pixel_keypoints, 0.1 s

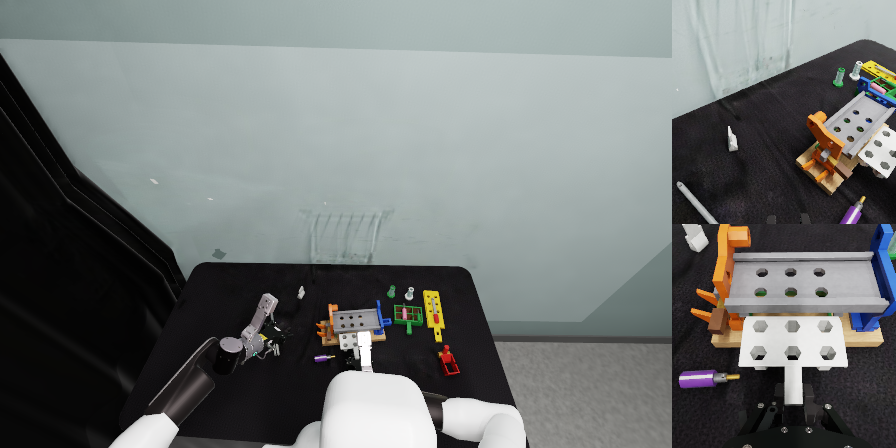R 71 449 1126, -11 -10 99, 99 -5 10, 16. L -170 341 1088, 44 -2 90, 81 43 -39, 23. Camera 1197, 3 -70 -71

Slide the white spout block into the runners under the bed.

R527726502518698502523696501 L425674500454662498442649502
